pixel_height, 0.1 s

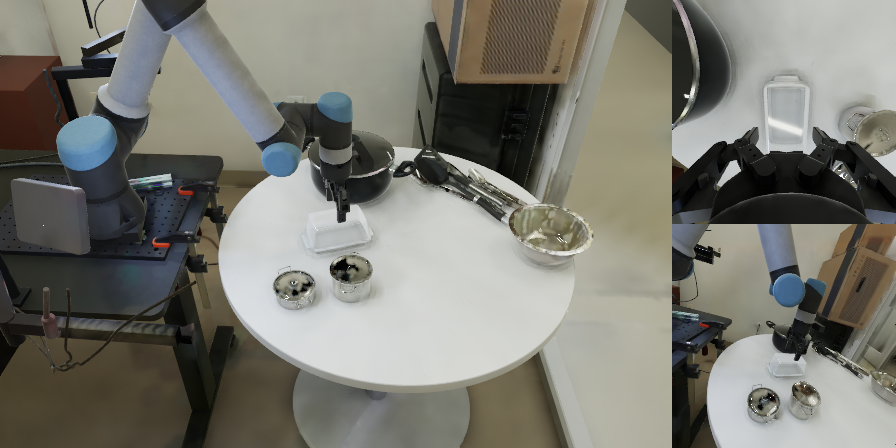R -3 866 1124, 0 100 0, 29 0 -96, 85. Camera 968, 0 63 78, 100 0 0

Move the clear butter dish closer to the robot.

R336213090500500500500
